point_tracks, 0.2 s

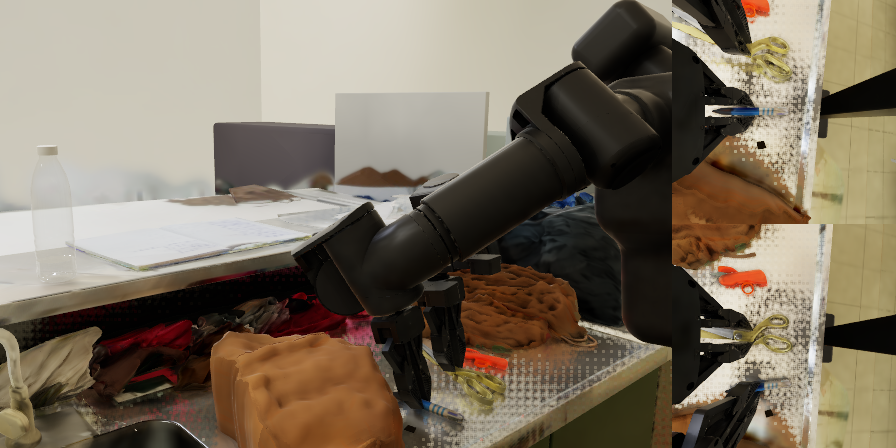R 217 260 1172, 16 99 4, -70 14 -71, 21. L 143 303 1084, 27 96 8, -64 24 -73, 16. Camera 520, 1 -98 -19
0: (442.4, 299.7, 1.167)
1: (458.0, 359.5, 1.186)
2: (445.8, 365.8, 1.158)
10: (400.7, 333.4, 1.075)
11: (412.9, 403.6, 1.071)
12: (424.3, 394.4, 1.097)

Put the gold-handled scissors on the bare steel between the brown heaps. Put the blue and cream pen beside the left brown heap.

0: (442.3, 304.6, 1.168)
1: (454.9, 365.9, 1.179)
2: (448.9, 369.1, 1.165)
10: (400.7, 333.3, 1.075)
11: (415.5, 401.4, 1.077)
12: (421.8, 396.3, 1.092)
